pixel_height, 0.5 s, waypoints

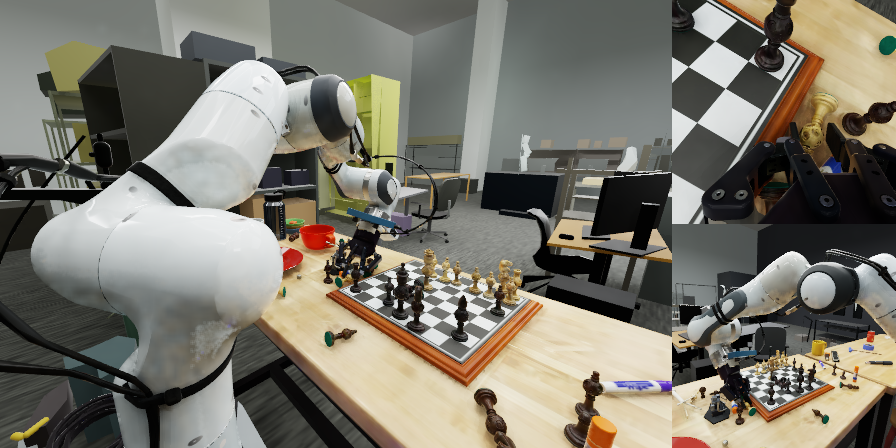R 39 349 742, -40 73 -55, -90 -20 40, 34. Camera 370, 0 25 97, 100 0 0

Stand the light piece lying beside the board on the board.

R350276022500500500497
